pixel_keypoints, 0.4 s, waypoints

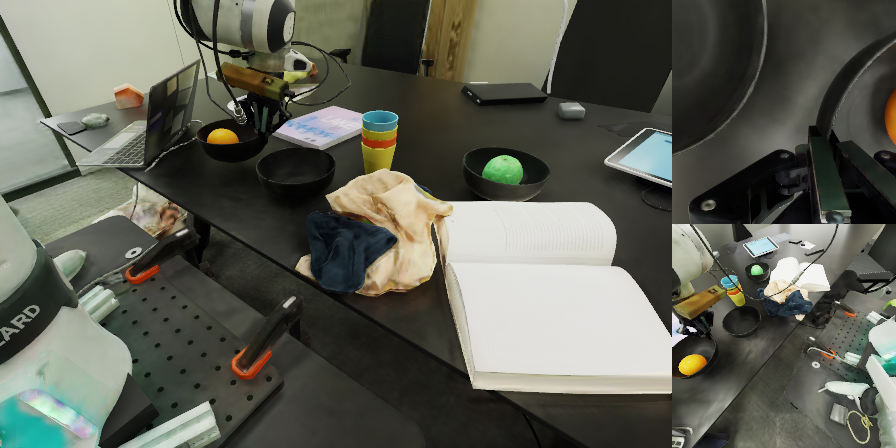R -176 -204 856, -18 75 64, -93 -34 14, 6. Camera 419, -2 -80 -60

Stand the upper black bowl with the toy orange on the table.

R430300506432375505426372504
